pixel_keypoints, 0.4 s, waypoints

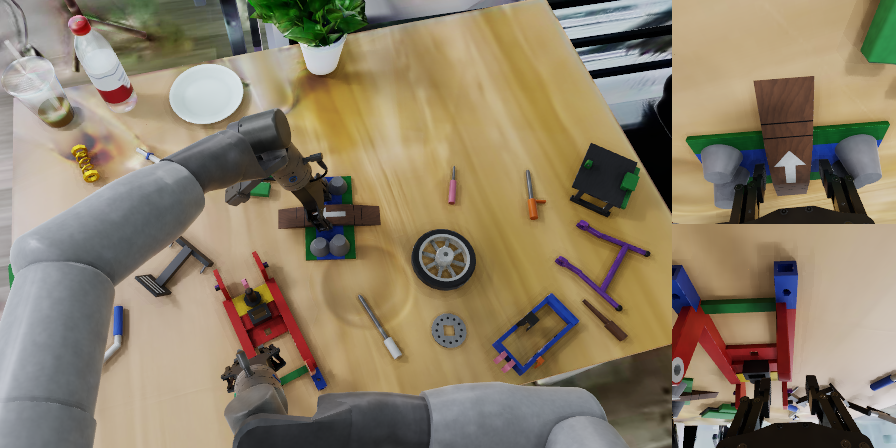R -130 206 800, -23 -3 97, -89 42 -19, 33. L -19 -24 958, 34 39 86, -4 -90 43, 52. Camera 878, 0 -43 -90

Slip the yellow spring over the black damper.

R422739500432687501399713499 L464438501490474489491489512
